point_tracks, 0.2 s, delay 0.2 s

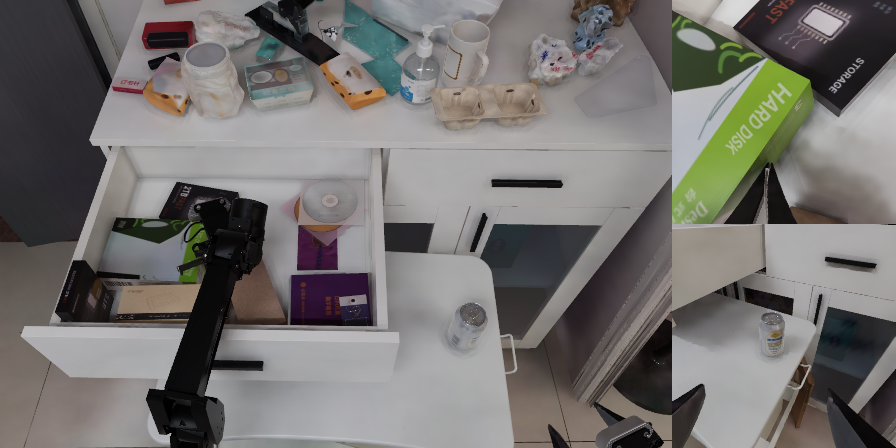R 384 313 842, -36 -57 73, 93 -30 22, 88. L -248 58 1039, -52 4 85, 81 -30 51, 0. Camera 1076, 0 -59 -81
0: (635.6, 492.0, 0.754)
1: (548.6, 434.0, 0.830)
2: (604.3, 407.9, 0.854)
10: (231.4, 254.0, 0.937)
11: (214.8, 251.9, 1.045)
12: (205.3, 255.3, 1.034)

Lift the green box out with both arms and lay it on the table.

0: (635.8, 492.0, 0.753)
1: (548.7, 434.0, 0.830)
2: (604.5, 407.8, 0.853)
10: (227.8, 255.2, 0.936)
11: (201.0, 251.7, 1.033)
12: (192.5, 257.2, 1.021)
